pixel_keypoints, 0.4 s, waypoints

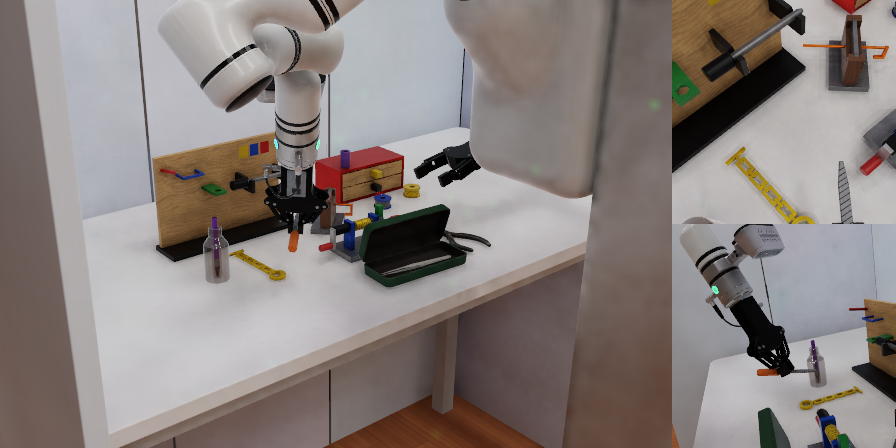R 159 -80 1395, -82 48 -30, -44 -22 87, 66. L -59 2 1256, -5 67 74, 100 8 0, 7. Camera 578, 0 -92 -39

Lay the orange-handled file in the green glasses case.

R654376500612433500584420500 L480423474488509478475503482
